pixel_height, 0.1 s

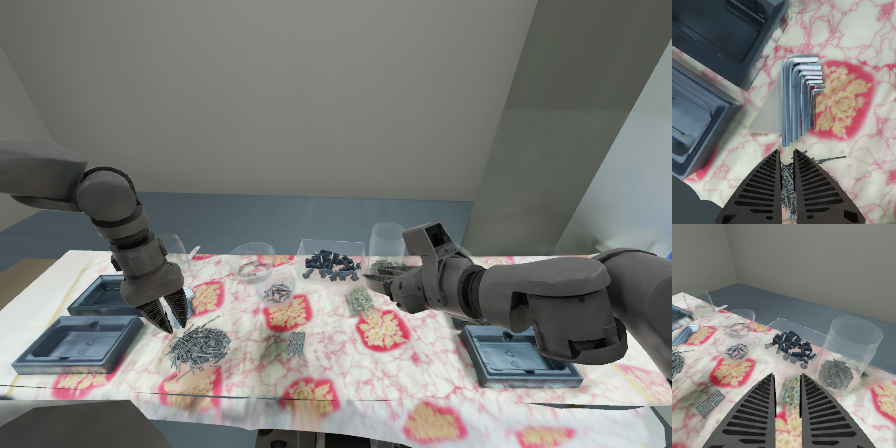R 83 397 414, -41 57 71, 86 0 51, 32. L -365 528 393, 1 100 0, 82 0 58, 17. Base. Camera 557, 0 54 84, 100 0 0

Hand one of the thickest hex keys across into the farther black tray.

R376276160500500500499 L176324028501501501499
